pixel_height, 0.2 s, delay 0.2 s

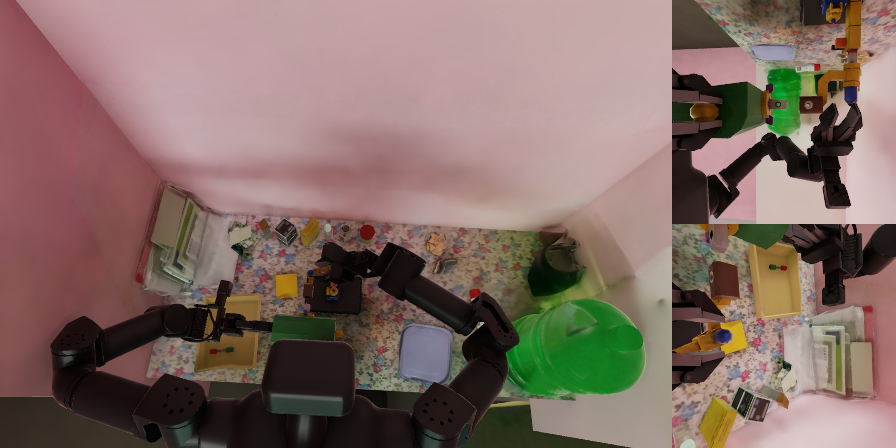R -44 1145 347, -74 67 11, 15 1 99, 31. L -188 1150 179, 100 -3 -7, -3 -100 0, 18. Camera 1399, 0 92 40, 100 -1 0

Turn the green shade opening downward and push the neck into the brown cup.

R318271250500500500501 L268326250499500500482
